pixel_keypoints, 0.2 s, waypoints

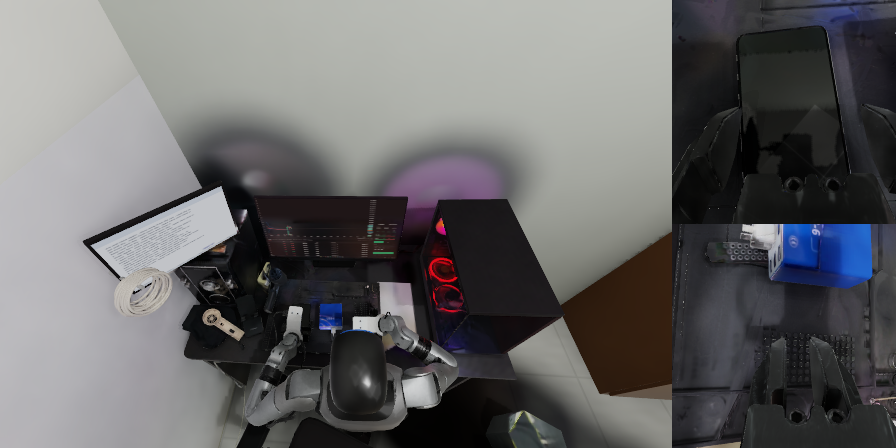R 88 368 993, -59 26 77, 2 -94 33, 15. L -139 381 1056, 10 -16 98, 100 4 -9, 81. Camera 1086, -3 -64 -77

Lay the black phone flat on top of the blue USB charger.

R547650500524654502524643498 L457674499476646503448647496
